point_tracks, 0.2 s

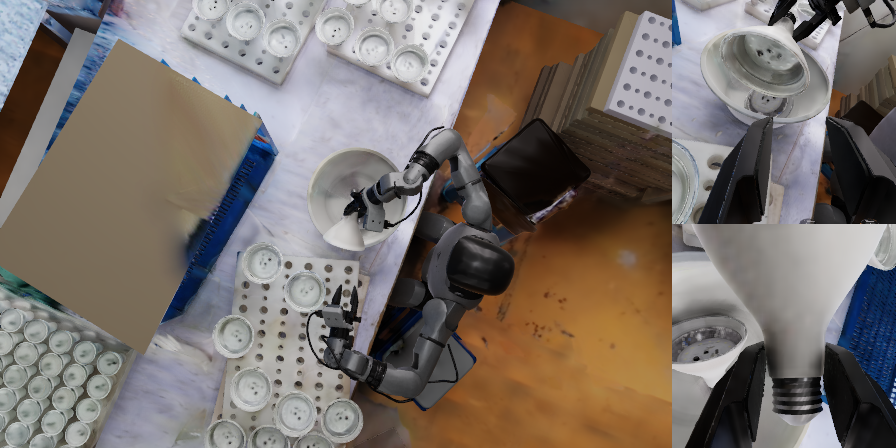R 42 -26 1279, -53 43 73, -84 -15 -52, 32. L 29 169 1220, 18 -89 41, 94 3 -34, 33. Camera 1504, 0 -8 -100
0: (378.1, 193.5, 1.191)
1: (359.4, 215.9, 1.292)
2: (343.7, 212.9, 1.265)
10: (339.0, 335.5, 1.171)
11: (357.2, 290.3, 1.211)
12: (337.7, 288.6, 1.229)

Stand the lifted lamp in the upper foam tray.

0: (378.2, 202.5, 1.194)
1: (351.3, 225.4, 1.277)
2: (345.6, 223.6, 1.266)
10: (338.7, 335.0, 1.170)
11: (357.8, 290.0, 1.209)
12: (337.9, 288.0, 1.228)
